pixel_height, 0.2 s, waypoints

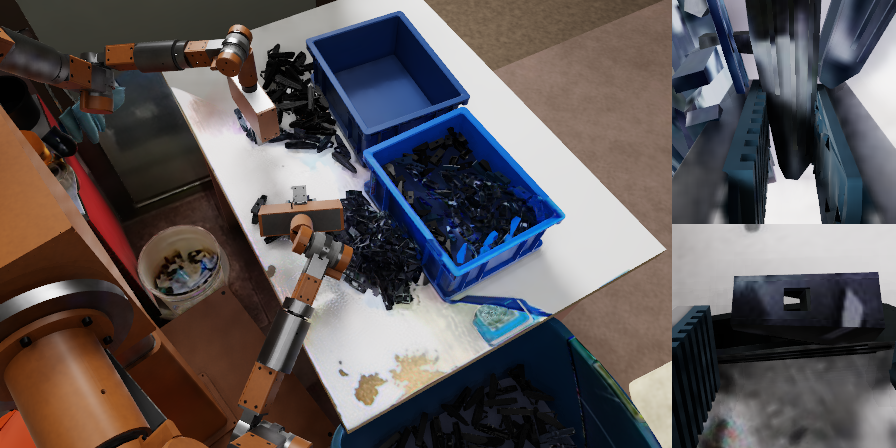R -76 960 626, -7 71 70, 100 0 9, 48. L -183 970 827, 0 100 0, 51 0 -86, 12. Camera 988, 0 86 52, 100 0 0

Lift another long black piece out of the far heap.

R302204031501500501499 L259137018500500500488
